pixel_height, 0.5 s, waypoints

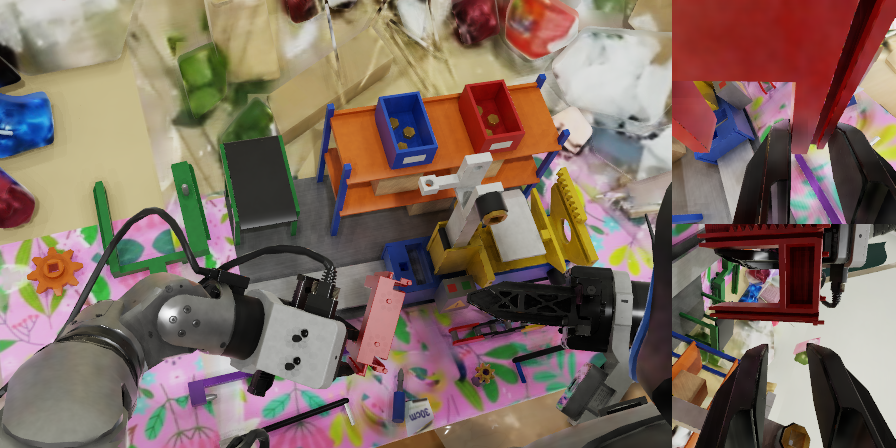R 166 545 215, -97 22 15, -25 -92 -31, 21. L 77 629 197, 85 52 0, -23 39 -89, 20. Camera 715, 9 89 45, 100 -10 0

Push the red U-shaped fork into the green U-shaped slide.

R482299170500500500499 L380340096496496485488
